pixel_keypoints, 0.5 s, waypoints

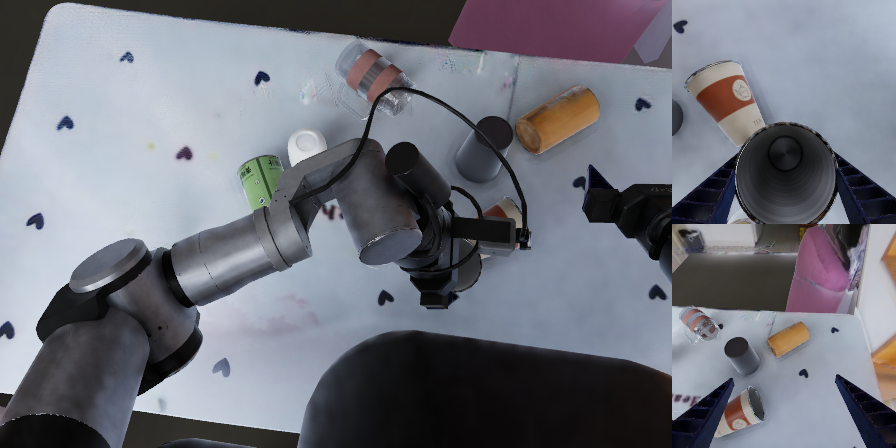R 358 -63 696, -1 -61 80, 100 1 1, 103. L 170 61 823, 52 31 79, -11 95 -30, 80. Camera 911, 0 -31 -95

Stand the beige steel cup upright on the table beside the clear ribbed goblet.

R845514500 L584520526617590529620532514
